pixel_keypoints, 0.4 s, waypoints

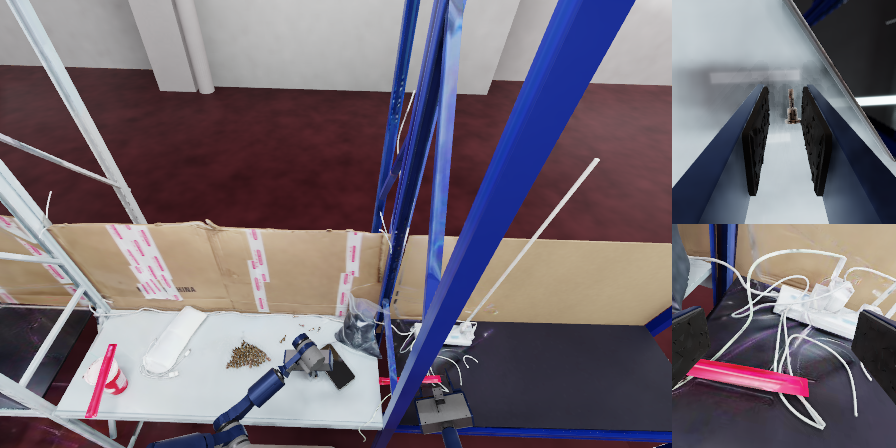R 321 510 1128, 1 -40 92, 96 -24 -12, 86. L -80 538 1229, 8 63 77, 100 -2 -9, 19. Camera 1281, 2 -70 -71

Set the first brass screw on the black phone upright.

R605776500580732500611723500 L475703504481720503474721499
